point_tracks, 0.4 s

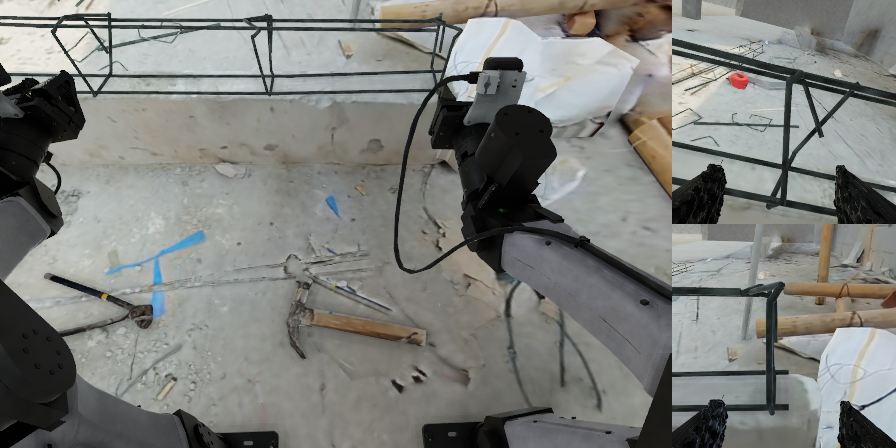R 189 -200 521, 0 -87 50, 100 1 2, 56. L -422 -207 511, -4 -88 47, 98 -12 -15, 55. Camera 641, 2 -46 -89
0: (478.2, 151.5, 0.461)
1: (437.0, 90.1, 0.520)
2: (487.2, 91.1, 0.522)
10: (18.0, 146.9, 0.455)
11: (72.0, 78.7, 0.505)
12: (28.1, 88.1, 0.516)

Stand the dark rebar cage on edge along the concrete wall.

0: (480.0, 168.3, 0.447)
1: (434.2, 106.1, 0.509)
2: (485.3, 105.9, 0.512)
10: (2.2, 163.4, 0.432)
11: (66.6, 93.8, 0.486)
12: (22.6, 102.6, 0.500)
